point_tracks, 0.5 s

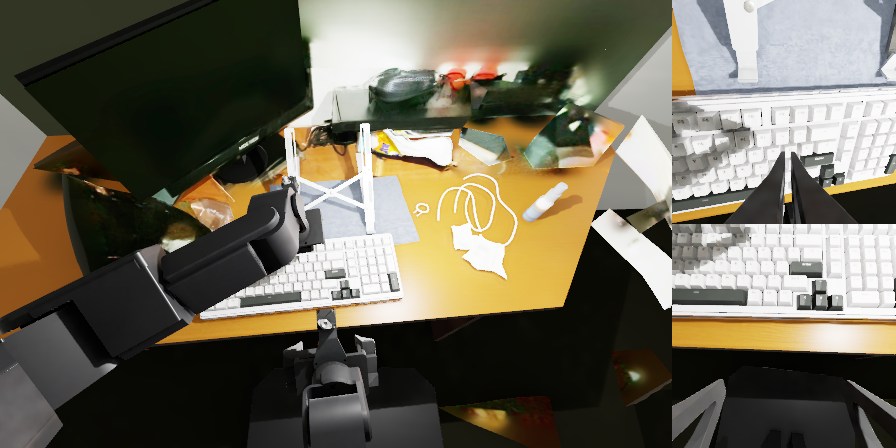R -12 207 509, -7 -14 99, 99 -10 6, 91. L -57 44 598, 19 38 91, 97 -19 -12, 4. Base. Camera 624, 0 -50 -87
0: (333.7, 394.6, 0.390)
1: (296.4, 349.3, 0.506)
2: (361.4, 341.3, 0.512)
10: (287.5, 223.1, 0.489)
11: (313.4, 244.8, 0.597)
12: (301.8, 247.0, 0.600)
base: (0.000, 0.000, 0.000)

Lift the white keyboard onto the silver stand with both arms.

0: (334.0, 394.6, 0.391)
1: (296.4, 349.3, 0.506)
2: (361.5, 341.3, 0.513)
10: (287.3, 223.1, 0.489)
11: (313.5, 244.6, 0.597)
12: (301.5, 246.9, 0.600)
base: (0.023, 0.006, 0.000)
